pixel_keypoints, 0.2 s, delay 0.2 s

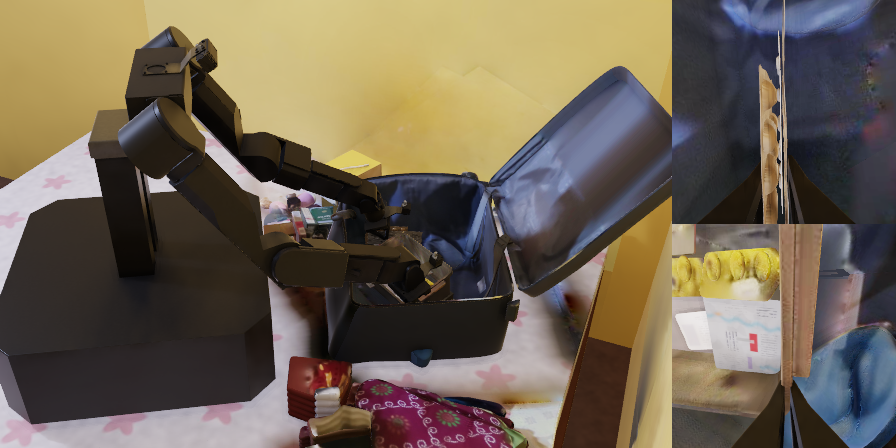R 192 194 1857, 20 61 77, 57 56 -60, 4. L 143 31 2172, 34 64 69, -4 74 -67, 14. Camera 1318, 0 -83 -56

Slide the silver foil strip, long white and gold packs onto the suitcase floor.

R569575500574611499578618501 L536478499548523501548513498
